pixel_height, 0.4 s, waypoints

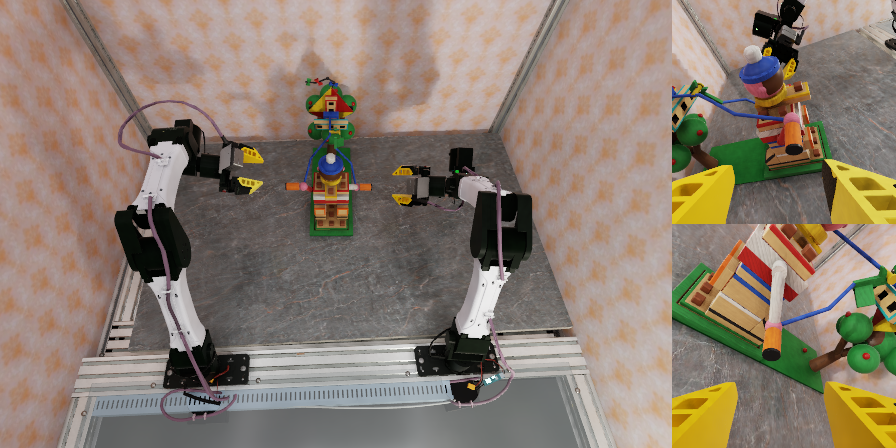R 173 828 633, -94 25 23, -1 -70 72, 55. L -189 706 579, 95 31 10, 1 29 -96, 54. Camera 956, 0 85 52, 100 0 0

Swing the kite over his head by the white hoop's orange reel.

R398182139506500500499 L257176238495500502501
